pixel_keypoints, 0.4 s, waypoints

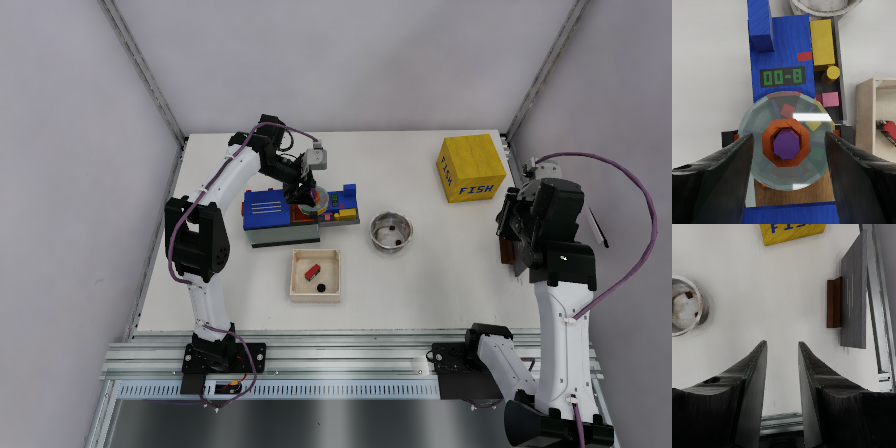R 365 -15 789, 11 -42 90, 99 10 -8, 23. L -61 -80 974, 78 31 55, 3 85 -52, 55. Camera 966, -2 -51 -86

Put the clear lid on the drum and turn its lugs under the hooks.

R688529500657488500680491500 L433410408479440436466405438
